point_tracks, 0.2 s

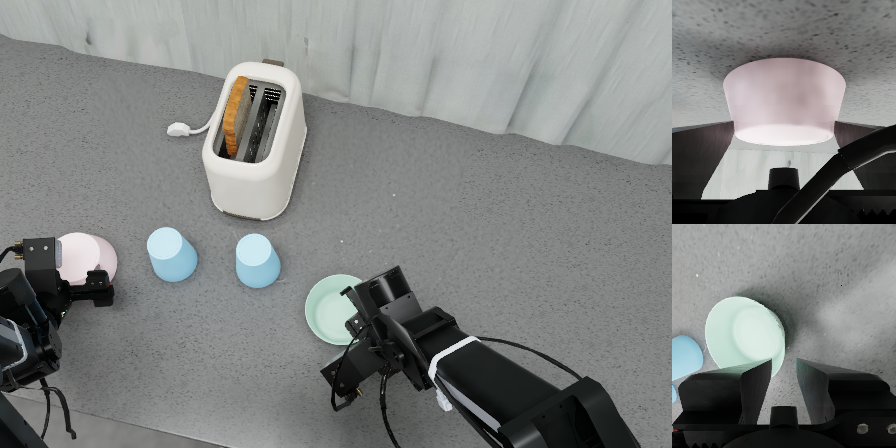R 51 169 924, -21 16 96, 60 80 -1, 24. L -424 78 993, -7 -41 91, -100 6 -5, 82. Camera 991, 2 -41 -91
0: (394.7, 338.5, 0.808)
1: (361.6, 325.6, 0.924)
2: (379.1, 349.1, 0.924)
10: (44.3, 313.6, 0.884)
11: (38.7, 274.9, 0.991)
12: (103.6, 270.7, 0.996)

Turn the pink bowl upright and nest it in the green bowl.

0: (395.1, 338.6, 0.807)
1: (361.9, 325.8, 0.922)
2: (379.5, 349.6, 0.922)
10: (44.3, 313.6, 0.884)
11: (41.7, 274.7, 0.991)
12: (100.7, 270.9, 0.996)
